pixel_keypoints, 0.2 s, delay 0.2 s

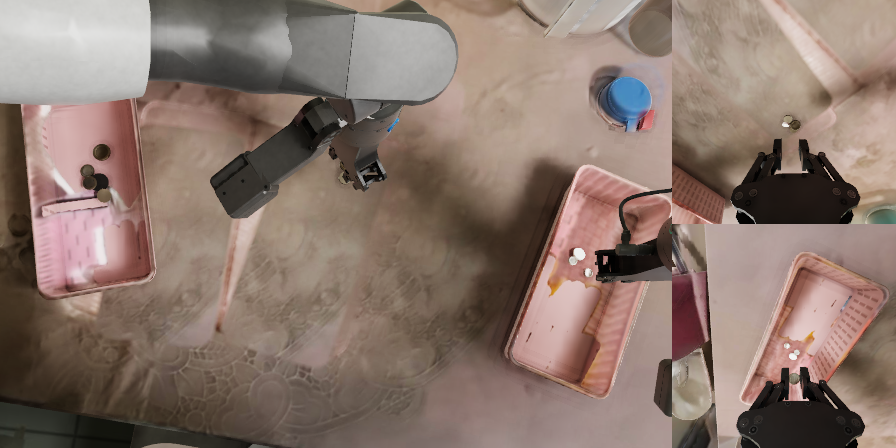R 282 50 778, -7 20 98, -100 0 -7, 13. L 9 -63 794, -8 19 98, -51 -85 13, 21. Camera 847, 8 -19 -98

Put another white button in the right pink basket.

R832549515787577512761577513 L520357512499388511519437510
